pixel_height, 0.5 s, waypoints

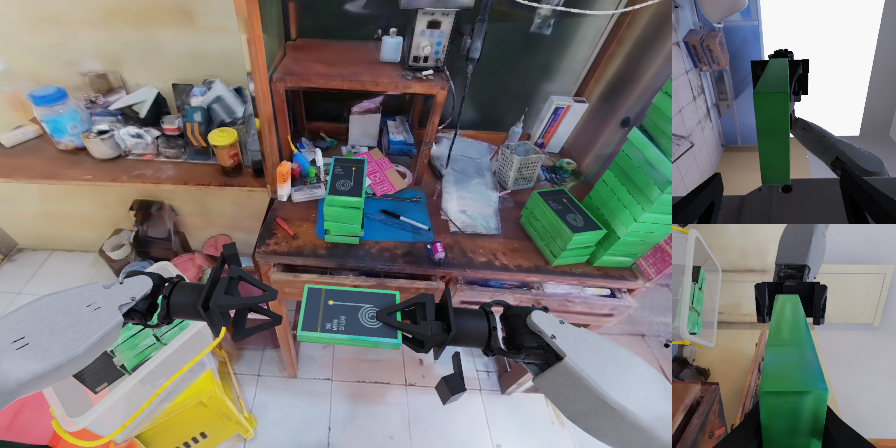R 77 462 235, -100 0 9, 0 -100 0, 25. L -91 456 250, 100 1 -8, 1 -100 -1, 71. Base. Camera 629, 1 73 68, 100 -1 0

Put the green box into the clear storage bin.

R383319168500500500494 L279310167499499501489 B500500500
